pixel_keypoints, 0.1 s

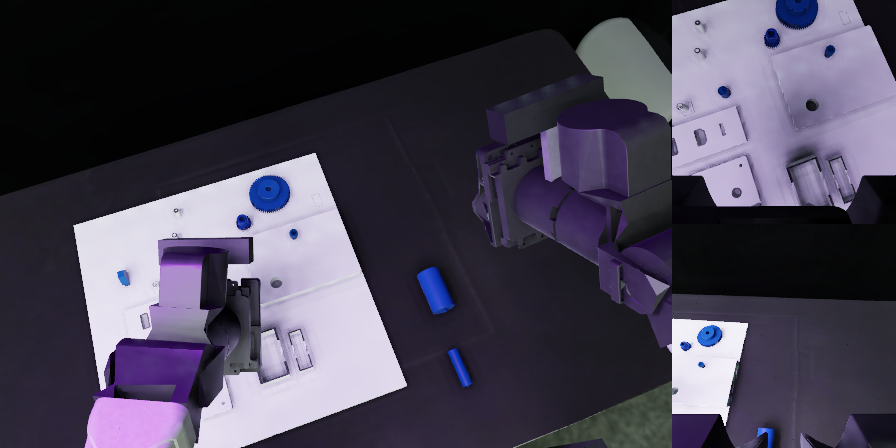R 168 -20 594, -31 -36 88, 92 -36 17, 28. L -124 150 672, 3 -5 100, 100 -2 -3, 39. Camera 761, -1 -42 -91

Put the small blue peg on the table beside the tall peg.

R730538500 L402632555445595544403590545
